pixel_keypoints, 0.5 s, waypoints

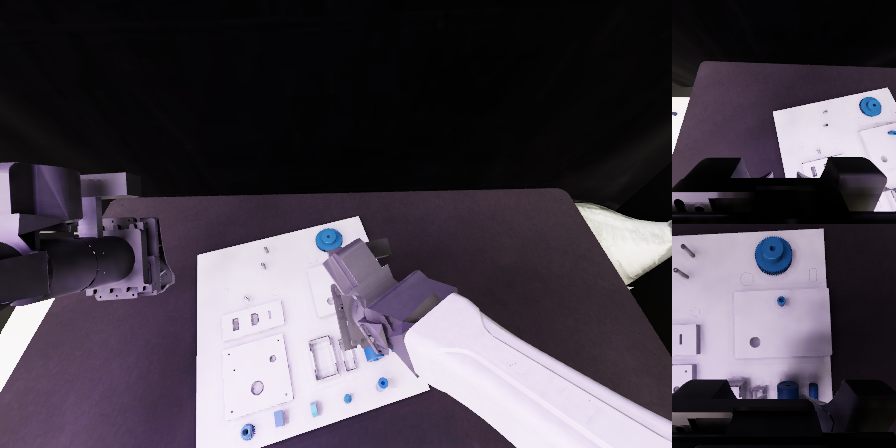R 54 192 503, -8 24 97, 97 -20 13, 48. L -273 88 436, -2 1 100, 100 -6 2, 33. Camera 565, -3 -58 -81

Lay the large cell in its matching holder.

R550691509515683504554666506 L258616500339583500307587500
